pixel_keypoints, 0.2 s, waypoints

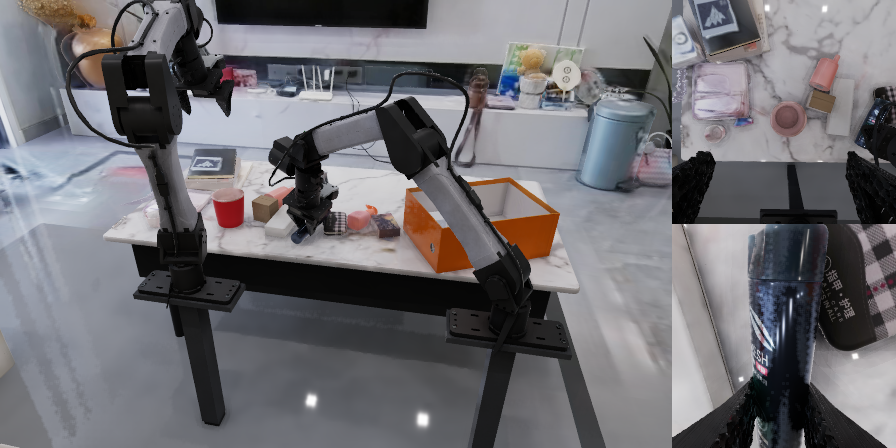R -71 9 1159, -6 70 71, 85 42 -33, 31. L -290 -258 1074, 9 58 81, 98 10 -18, 94. Camera 602, 0 -87 -49

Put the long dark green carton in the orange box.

R475431485469484483480492488 L355263500
